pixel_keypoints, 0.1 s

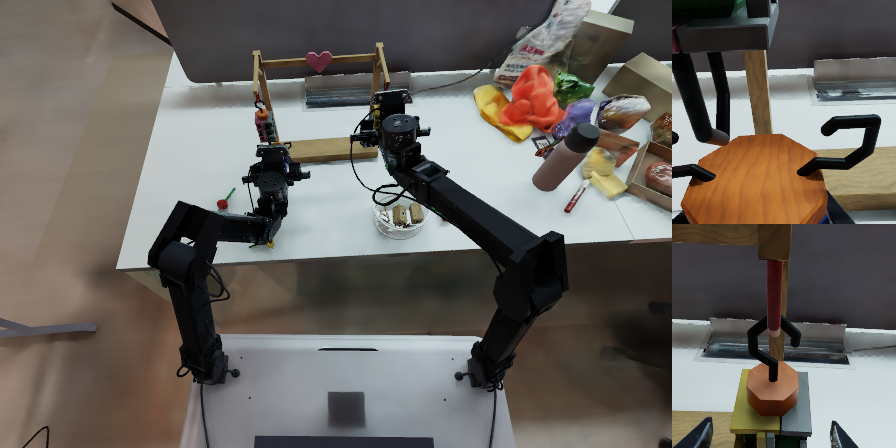R 111 -246 809, -8 -72 69, 100 -7 3, 56. L -158 -177 936, -8 -79 60, 100 -8 4, 52. Camera 865, -1 -48 -87

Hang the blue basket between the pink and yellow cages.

R556376516528335513563332514 L444449495450399492439400494
